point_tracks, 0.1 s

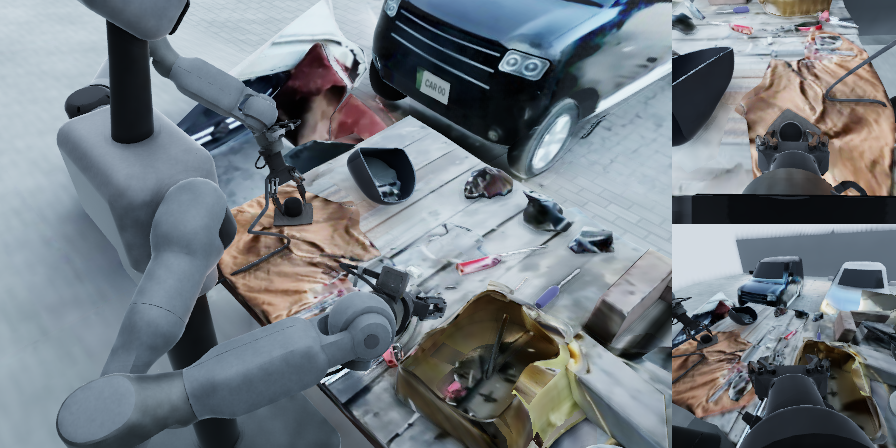R 159 129 1043, 39 -6 92, 88 30 -36, 89. L -122 -47 1566, 34 89 30, -75 45 -49, 79. Camera 1029, 0 -75 -66
0: (401.0, 302.8, 0.933)
1: (392.4, 281.3, 1.063)
2: (445.6, 301.0, 1.023)
10: (278.6, 169.4, 1.530)
11: (280.2, 215.2, 1.542)
12: (307.1, 200.3, 1.591)

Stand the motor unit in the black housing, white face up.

10: (278.5, 169.4, 1.530)
11: (285.7, 212.2, 1.551)
12: (301.9, 203.2, 1.581)
